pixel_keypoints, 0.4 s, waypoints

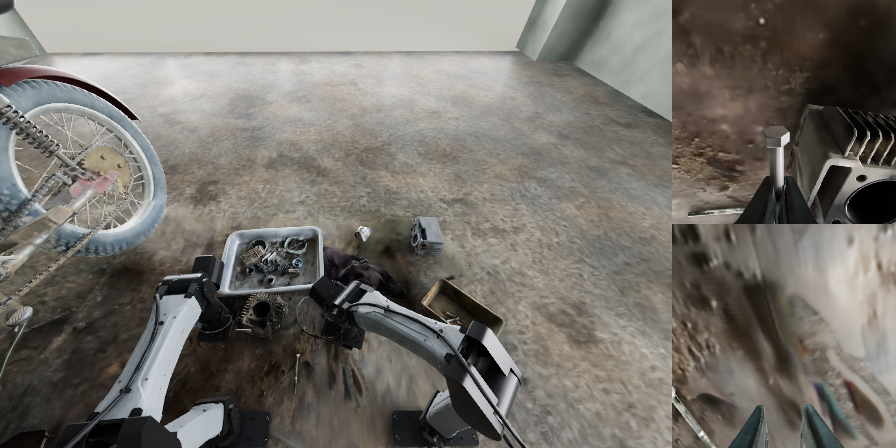R 12 314 708, -10 66 74, 95 29 -13, 19. L -272 274 683, 5 62 78, 5 -78 62, 5. Camera 825, 0 -66 -75

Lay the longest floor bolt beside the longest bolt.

R552630491537648502547658498 L416647471431668467426678476
